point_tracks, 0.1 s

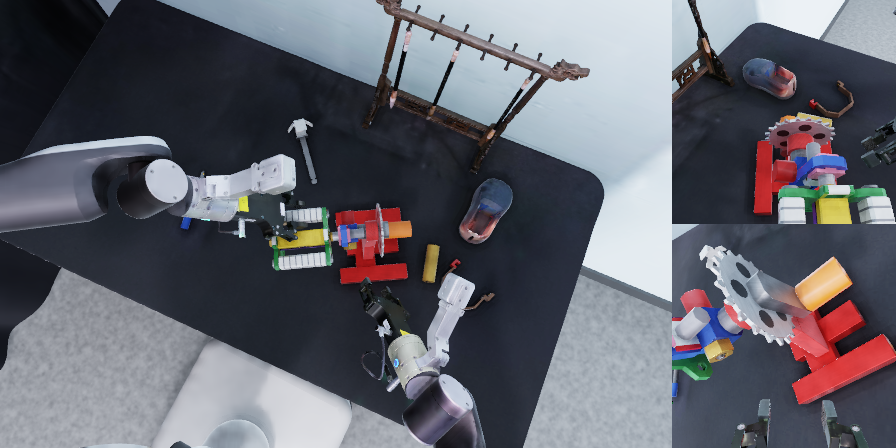R 74 119 888, -25 -54 80, 77 39 50, 41. L -65 -16 828, 69 11 72, 10 97 -24, 28. Camera 1029, 0 -24 -97
0: (401.0, 339.8, 0.792)
1: (364.7, 285.2, 0.873)
2: (389.7, 296.4, 0.903)
10: (236.8, 204.4, 0.742)
11: (297.9, 228.5, 0.822)
12: (295.7, 200.7, 0.834)

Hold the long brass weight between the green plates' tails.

0: (412.3, 327.8, 0.802)
1: (378.4, 279.2, 0.895)
2: (406.1, 290.1, 0.917)
10: (236.3, 201.8, 0.725)
11: (299.5, 226.6, 0.804)
12: (297.2, 197.8, 0.816)
